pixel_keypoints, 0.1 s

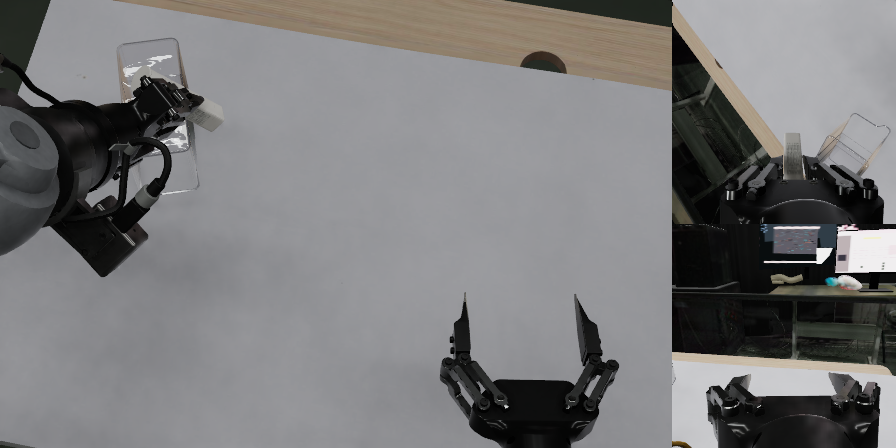R 147 62 891, 1 -78 63, 100 1 -1, 87. L -131 -102 989, 34 -25 91, -69 59 42, 21. Camera 1032, 0 -40 -92

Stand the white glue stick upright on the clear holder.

R698818500614615500753618500 L274350502335330499357307505
